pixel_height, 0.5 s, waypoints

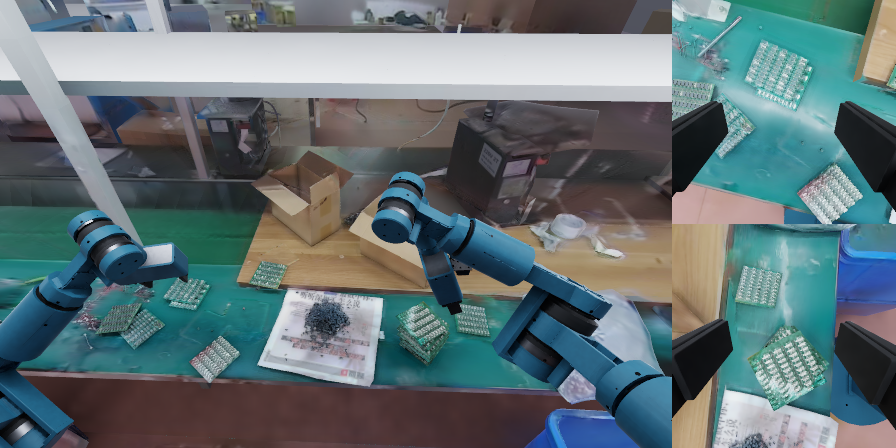R 240 551 426, 44 90 1, 1 0 -100, 72. L -405 592 499, -8 91 41, 98 0 20, 72. Base. Camera 746, 0 64 77, 100 0 0

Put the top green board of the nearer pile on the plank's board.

R450293195500500500500 L188276087486437499500 B500500500
